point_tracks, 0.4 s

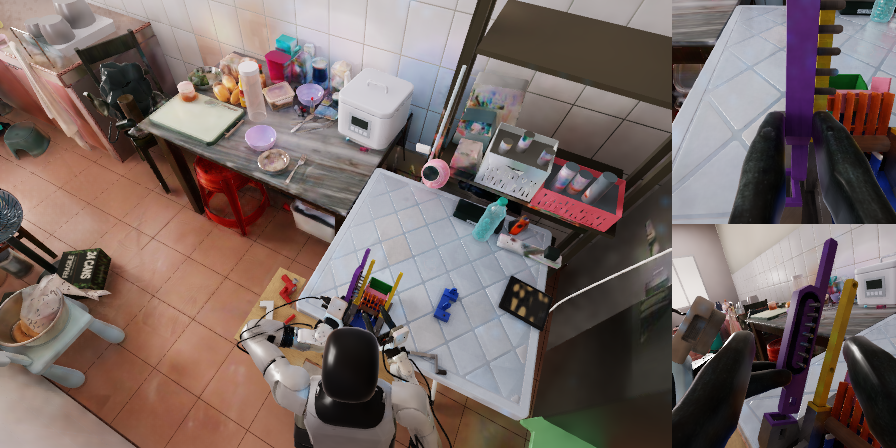R 112 265 1035, -41 -85 32, 85 -22 47, 53. L 35 243 1123, 49 -51 71, 86 42 -29, 16. Camera 1199, 2 -57 -82
0: (392.5, 352.9, 0.996)
1: (363.9, 317.7, 1.017)
2: (383.5, 309.3, 1.052)
10: (328.1, 326.5, 1.037)
11: (351.8, 302.5, 1.117)
12: (342.0, 297.0, 1.128)

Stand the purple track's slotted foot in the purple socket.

0: (392.4, 353.0, 0.996)
1: (363.8, 317.8, 1.018)
2: (383.5, 309.3, 1.052)
10: (328.6, 326.1, 1.041)
11: (348.2, 300.3, 1.127)
12: (342.7, 297.5, 1.132)
